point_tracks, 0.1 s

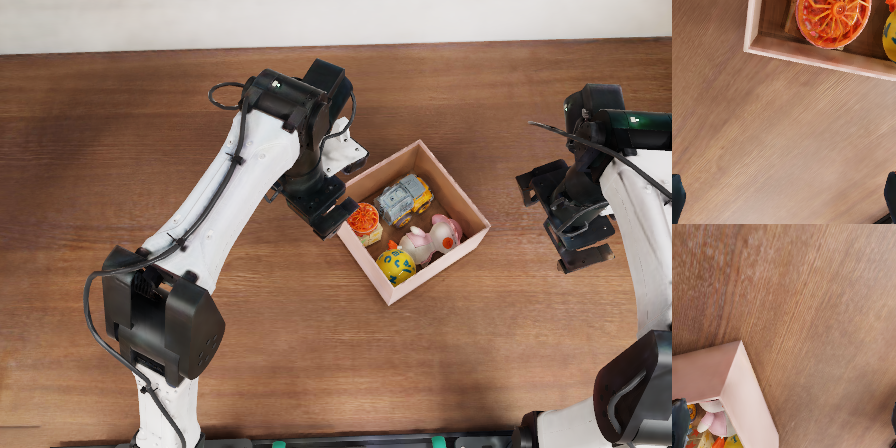R 296 12 776, 1 39 92, 33 87 -37, 99. L -40 -22 798, 5 41 91, 70 63 -33, 97. Camera 901, -1 -37 -93
0: (582.6, 195.2, 0.666)
1: (528.8, 196.2, 0.798)
2: (568.7, 271.3, 0.754)
10: (298.9, 166.2, 0.689)
11: (336.9, 234.8, 0.779)
12: (280.8, 183.7, 0.818)

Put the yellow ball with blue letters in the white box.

0: (582.6, 195.2, 0.666)
1: (528.7, 196.2, 0.799)
2: (568.8, 271.4, 0.754)
10: (270.9, 160.9, 0.671)
11: (310.9, 228.7, 0.767)
12: (254.3, 172.7, 0.800)
